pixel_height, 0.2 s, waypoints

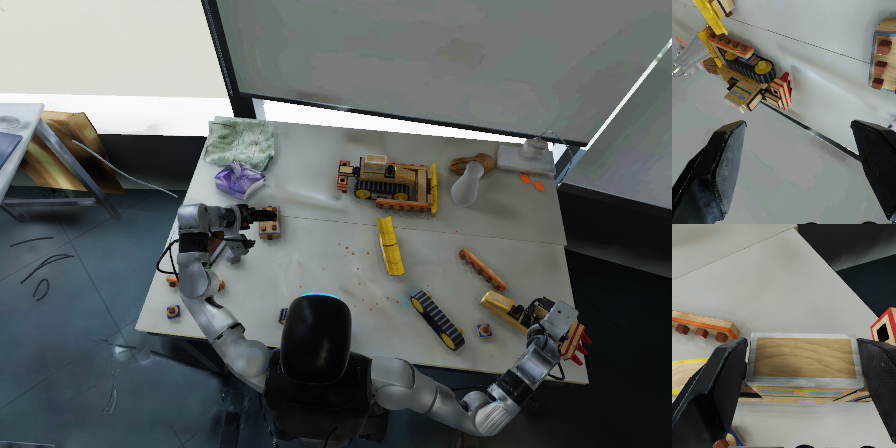R 511 970 316, 47 55 69, 81 5 -59, 63. L -182 898 551, 62 66 43, -78 57 25, 63. Camera 1107, 0 86 51, 100 0 0

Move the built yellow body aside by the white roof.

R551318140501501495460 L264217209500500500499
